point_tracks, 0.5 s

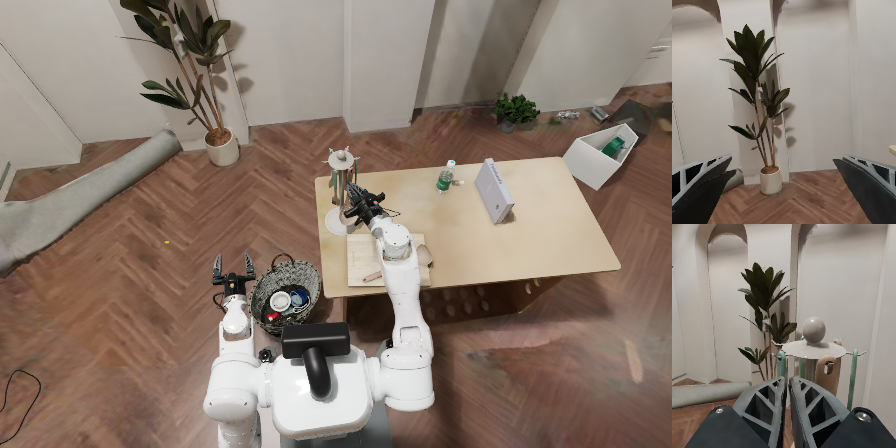R 41 -133 1236, -52 -71 47, 86 -45 27, 0. L -372 108 1349, -17 -86 48, 98 -10 17, 79. Camera 1377, -2 -53 -85
0: (368.9, 209.1, 1.179)
1: (346.0, 185.1, 1.233)
2: (351.1, 182.5, 1.239)
10: (234.1, 285.2, 1.291)
11: (246.9, 252.4, 1.357)
12: (218.6, 255.5, 1.340)

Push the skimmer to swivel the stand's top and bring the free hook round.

0: (367.2, 191.7, 1.194)
1: (344.3, 174.1, 1.266)
2: (349.3, 171.6, 1.271)
